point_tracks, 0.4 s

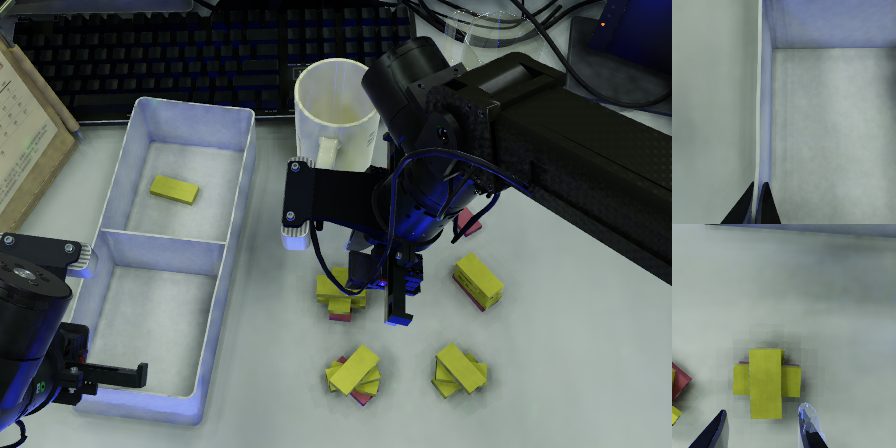R 18 35 726, -40 46 79, 4 -85 52, 34. L -224 101 687, 4 -6 100, 99 13 -3, 2. Camera 711, 4 -51 -86
0: (423.0, 196.6, 0.631)
1: (356.1, 290.9, 0.712)
2: (357.9, 237.4, 0.740)
10: (2.9, 381.6, 0.567)
11: (79.5, 347.7, 0.687)
12: (53.4, 344.0, 0.687)

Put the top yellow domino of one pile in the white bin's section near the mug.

0: (419.6, 205.7, 0.643)
1: (354.4, 299.0, 0.723)
2: (356.4, 245.0, 0.752)
10: (2.7, 381.8, 0.567)
11: (78.3, 347.7, 0.687)
12: (54.3, 344.4, 0.687)
